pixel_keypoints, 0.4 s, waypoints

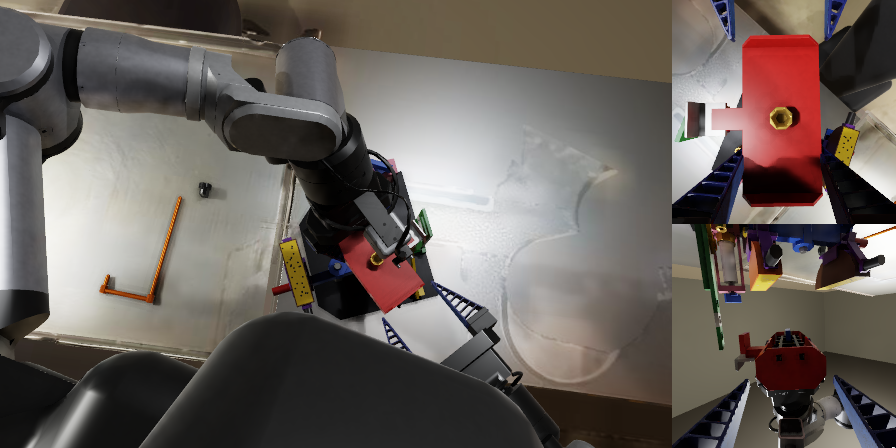R 105 114 700, -57 -70 42, -81 57 -16, 85. L 38 29 732, 26 58 77, -80 58 -16, 70. Camera 973, 0 -25 -97

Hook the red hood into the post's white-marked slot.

R607681532581548530521614530 L505452500512544504539515496
